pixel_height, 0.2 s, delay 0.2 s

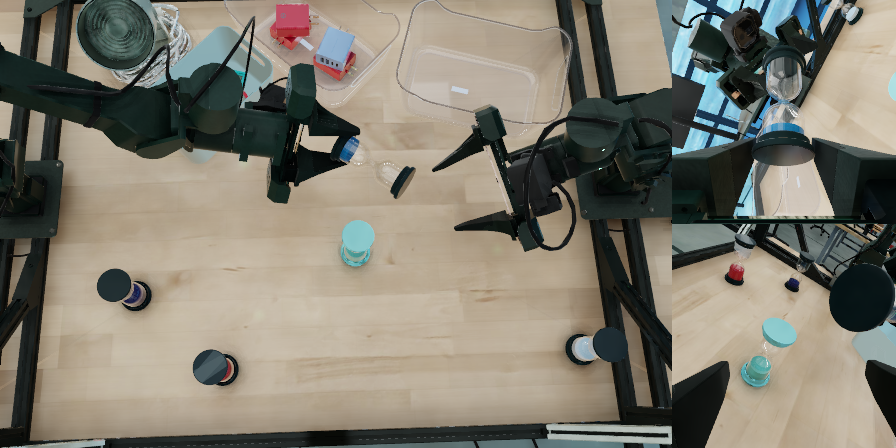R 158 737 246, -91 34 -25, -38 -41 83, 79. L 19 712 306, 97 25 -3, -24 86 -45, 46. Camera 909, 1 96 27, 100 -1 0

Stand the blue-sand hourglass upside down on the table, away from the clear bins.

R452197172500500500501 L379190174548517524454
